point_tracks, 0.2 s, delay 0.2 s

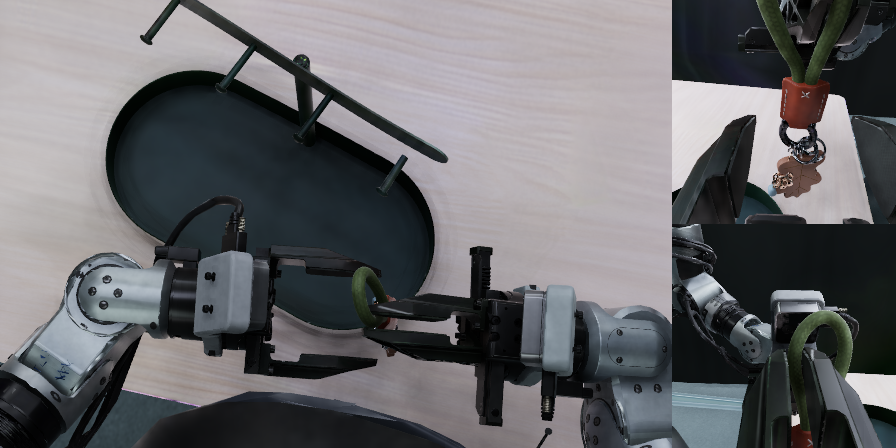R 27 61 597, -96 -13 -24, 8 -97 21, 7. L 18 65 655, 100 9 2, -8 97 -21, 55. Camera 807, 0 -20 -98
0: (553.3, 340.9, 0.626)
1: (378.2, 343.6, 0.594)
2: (381.2, 300.2, 0.600)
10: (188.4, 303.7, 0.652)
11: (358.8, 373.3, 0.647)
12: (366.7, 264.5, 0.663)

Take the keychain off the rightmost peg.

0: (553.3, 340.9, 0.626)
1: (378.6, 337.8, 0.595)
2: (380.8, 306.0, 0.599)
10: (206.0, 307.0, 0.651)
11: (376.7, 376.8, 0.647)
12: (384.2, 268.3, 0.663)
